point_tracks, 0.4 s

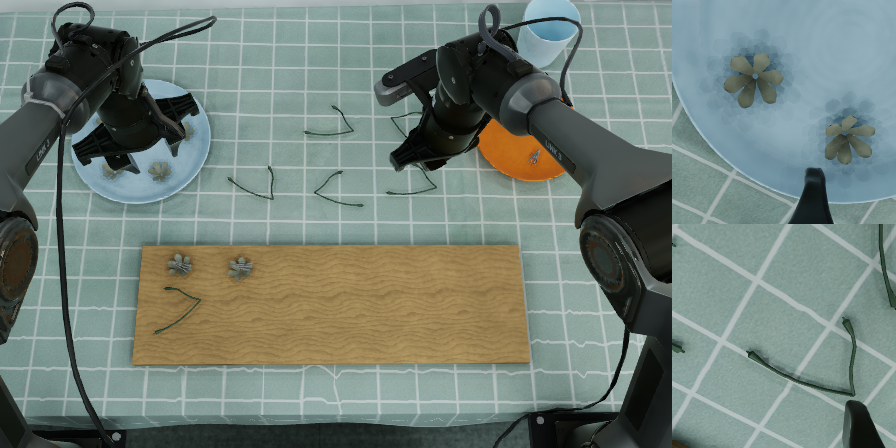R 122 -86 862, -6 28 96, 85 -48 19, 21. L -229 -86 853, -2 33 94, 88 -44 17, 43. Camera 847, 2 -34 -94
0: (455.3, 114.4, 0.747)
1: (420.4, 163.2, 0.858)
2: (447.1, 148.2, 0.866)
10: (125.2, 107.0, 0.740)
11: (175.1, 143.5, 0.859)
12: (127.7, 165.3, 0.848)

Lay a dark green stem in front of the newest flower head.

0: (448.0, 132.2, 0.790)
1: (415.1, 176.7, 0.901)
2: (441.4, 161.5, 0.909)
10: (125.1, 107.1, 0.740)
11: (174.6, 143.7, 0.859)
12: (127.9, 165.2, 0.848)
